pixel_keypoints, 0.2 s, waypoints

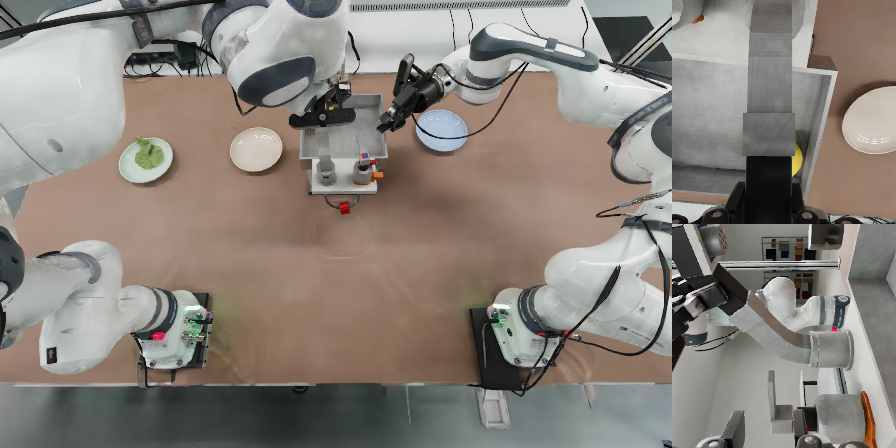R 122 -253 718, -75 62 -22, -1 32 95, 32. L -40 -275 658, -3 -4 100, -99 12 -2, 28. Camera 937, -1 -35 -94

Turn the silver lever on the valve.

R578316496547342491544365502 L481291501478327501486326501
